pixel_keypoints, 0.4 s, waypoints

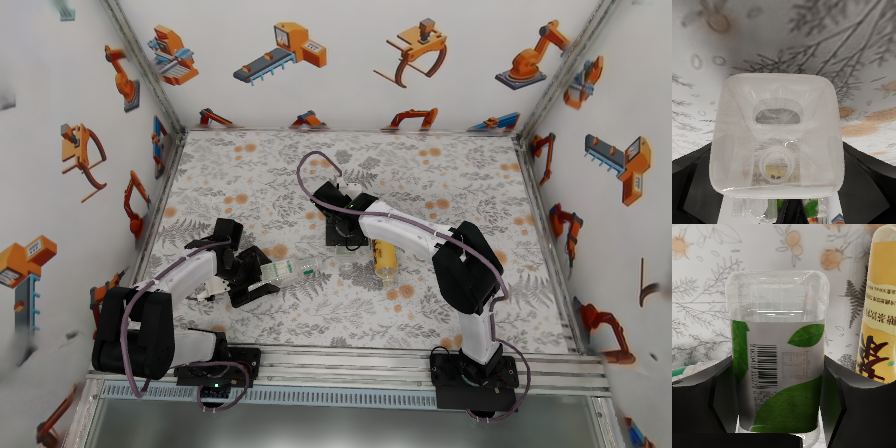R 26 44 982, -1 6 100, 100 -1 1, 55. L -176 140 974, 30 38 87, -35 -81 47, 78. Camera 942, -1 -49 -87

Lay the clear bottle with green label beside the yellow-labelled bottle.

R511533548500530544524530540 L411559500429557498439601502
